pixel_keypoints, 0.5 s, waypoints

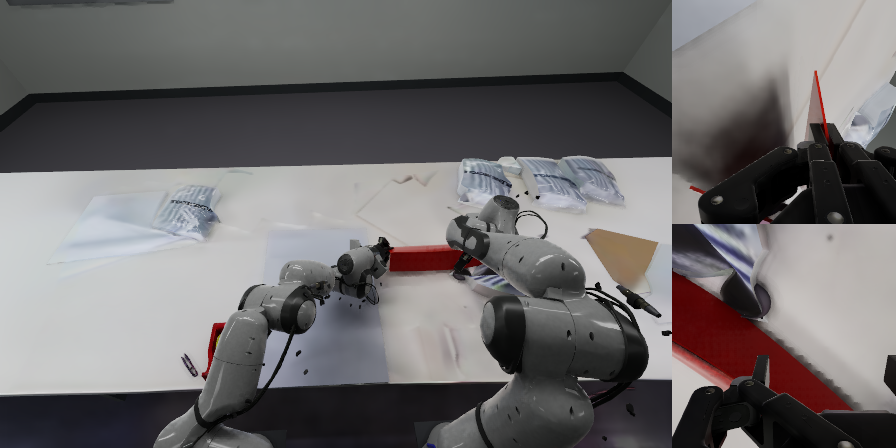R 469 144 1101, -1 60 80, -70 57 -44, 89. L 235 111 1294, 60 -9 80, 0 -99 -12, 7. Camera 1131, -2 -65 -76

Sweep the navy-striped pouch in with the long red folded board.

R633527552629541546617568542 L540538535550527538551531537
